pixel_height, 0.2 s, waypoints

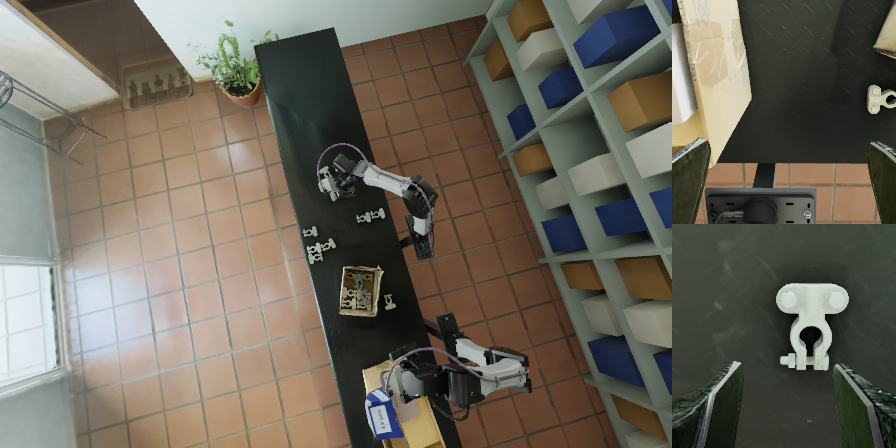R 15 1259 370, -50 84 -22, -36 3 93, 49. L 210 1003 -276, -50 85 -14, -24 1 97, 87. Camera 1331, 0 98 18, 100 0 0

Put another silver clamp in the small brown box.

R338191066501500504501 L403365329
